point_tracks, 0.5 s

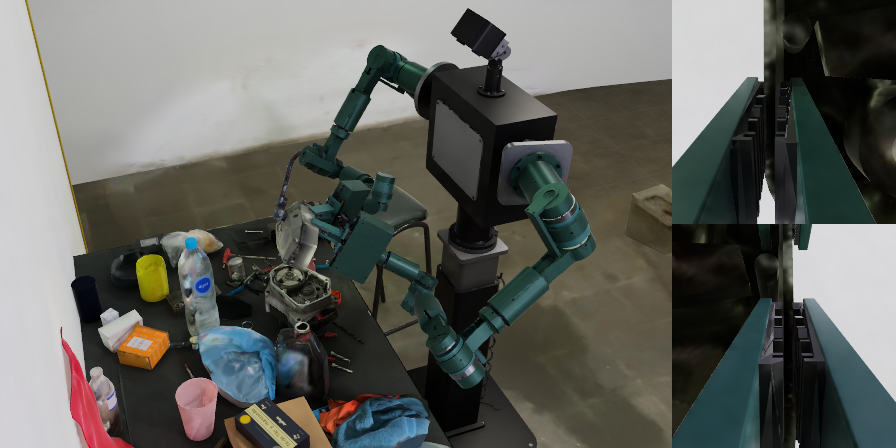R -53 -26 1716, -57 8 -82, 46 -80 -39, 5. L -46 4 1663, -89 -43 -17, -46 80 39, 6. Camera 1391, 0 -83 -56
0: (342.2, 209.9, 1.815)
1: (311.5, 217.1, 1.721)
2: (316.2, 208.6, 1.711)
10: (361.8, 247.7, 1.684)
11: (313.3, 230.0, 1.668)
12: (318.3, 221.2, 1.658)

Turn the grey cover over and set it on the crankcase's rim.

0: (355.4, 217.9, 1.829)
1: (334.8, 207.6, 1.722)
2: (342.2, 204.1, 1.718)
10: (359.8, 261.2, 1.700)
11: (332.3, 219.7, 1.670)
12: (339.9, 216.1, 1.665)
